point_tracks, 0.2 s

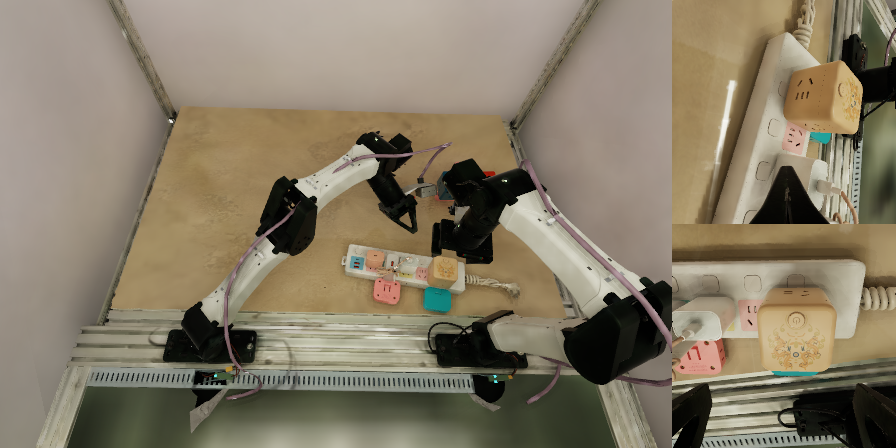R 253 70 764, -6 51 86, 98 19 -4, 74. L 188 11 851, 57 78 27, 15 23 -96, 0. Camera 838, 2 -51 -86
0: (473.3, 228.8, 0.661)
1: (430.1, 251.7, 0.766)
2: (472.5, 260.0, 0.762)
10: (386.8, 189.2, 0.819)
11: (414.3, 229.7, 0.841)
12: (411.3, 227.7, 0.861)

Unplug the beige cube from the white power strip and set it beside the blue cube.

0: (474.1, 230.8, 0.659)
1: (432.4, 254.3, 0.766)
2: (475.5, 261.9, 0.759)
10: (386.4, 189.6, 0.820)
11: (413.7, 230.0, 0.843)
12: (410.7, 228.0, 0.862)
